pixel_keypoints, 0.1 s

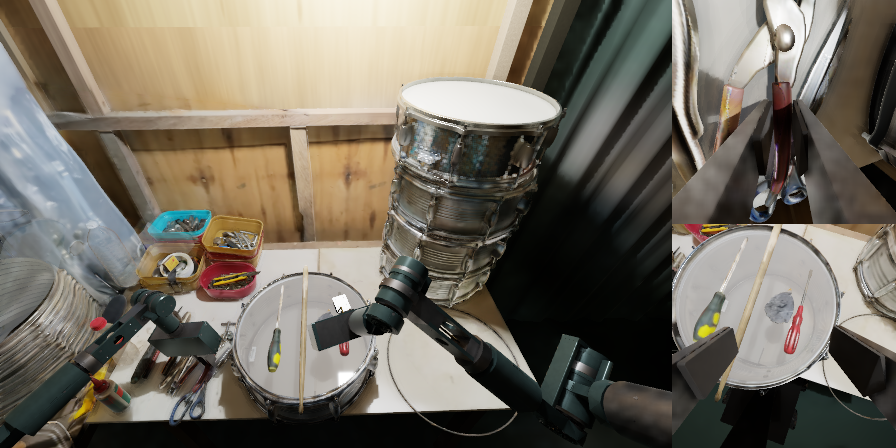R 8 218 623, -19 35 92, 94 -22 27, 78. L -359 384 819, 25 76 60, 96 -15 -22, 14. Base. Camera 834, 0 -78 -63

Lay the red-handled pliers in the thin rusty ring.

R503653481467666483514642488 L348668486376702488370703484 B500500500
